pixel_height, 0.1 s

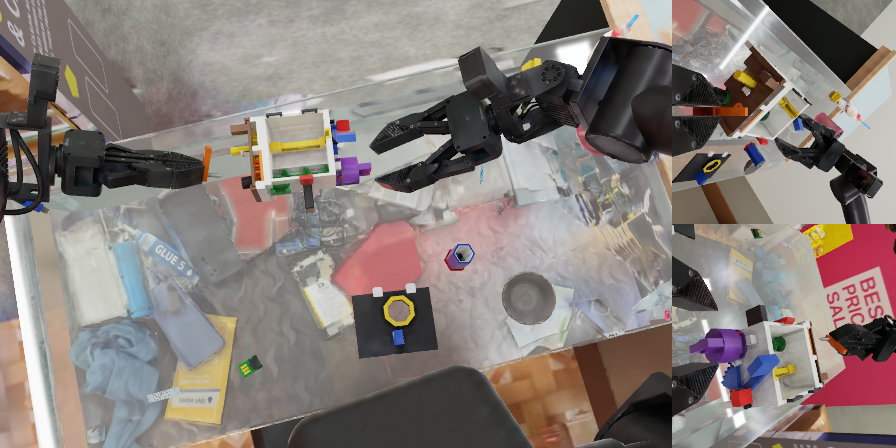R 63 881 264, -84 49 -22, -12 22 97, 48. L -190 852 246, 93 36 2, 28 -68 -67, 8. Camera 961, 0 98 20, 100 0 0

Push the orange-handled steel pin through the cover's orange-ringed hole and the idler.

R380164075500500500500 L203173095492496483492
